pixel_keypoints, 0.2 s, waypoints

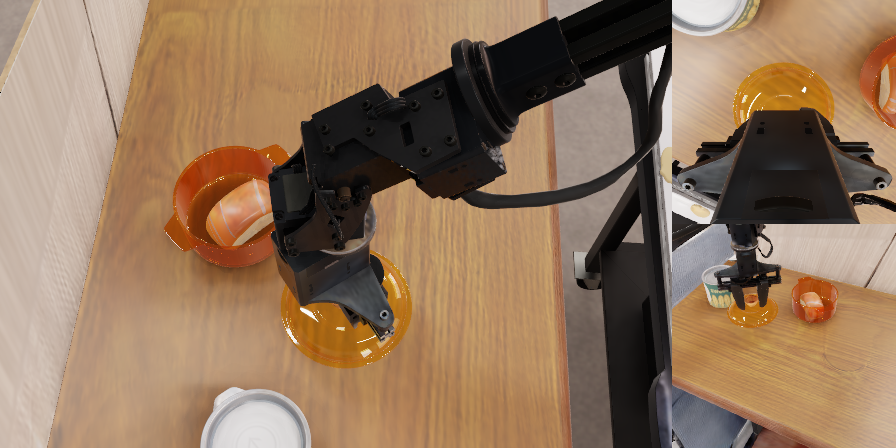R 6 43 541, 3 46 89, -53 -75 40, 23. Camera 566, -1 -45 -89

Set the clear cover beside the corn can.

R510501530533654528503591522
